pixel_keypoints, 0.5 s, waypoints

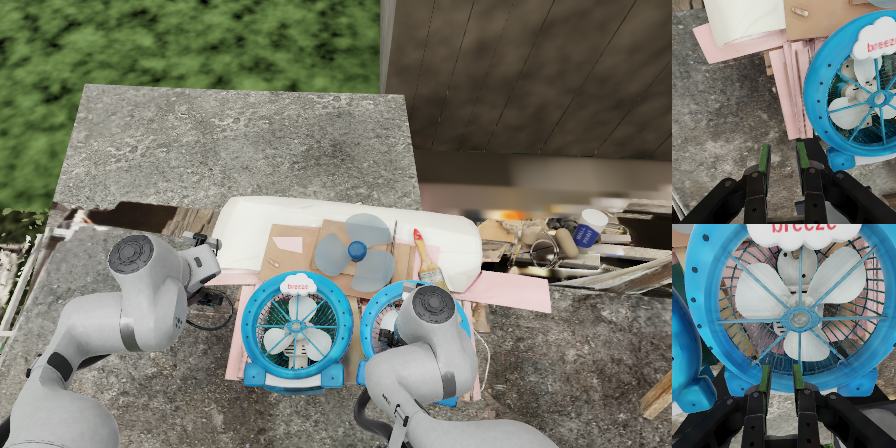R 158 289 989, 0 47 88, 97 20 -11, 22. L -294 172 963, 4 37 93, 97 20 -12, 26. Camera 1209, 0 -49 -87

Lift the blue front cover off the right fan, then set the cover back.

R586667506567684504588691504 L351596500381619500360611500
